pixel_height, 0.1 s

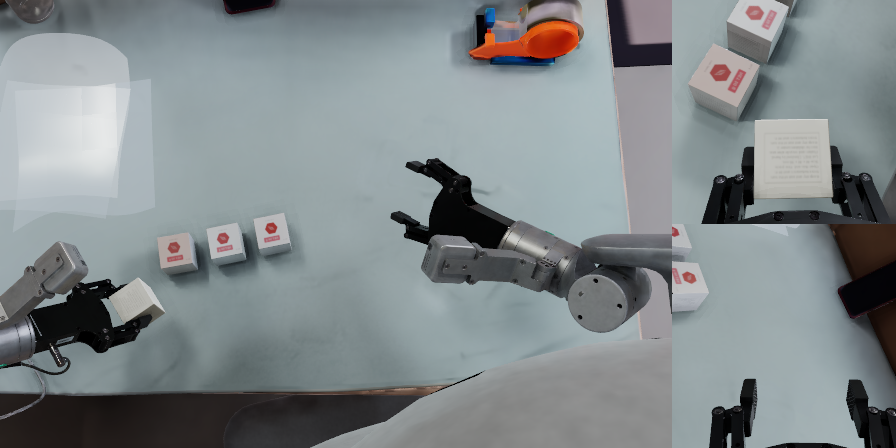R 92 814 266, -74 40 55, 24 -61 76, 60. L -262 897 143, 66 68 33, 57 -16 -81, 43. Camera 985, 0 96 27, 100 0 0

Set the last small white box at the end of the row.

R403199171495499510501 L135297104489495487457
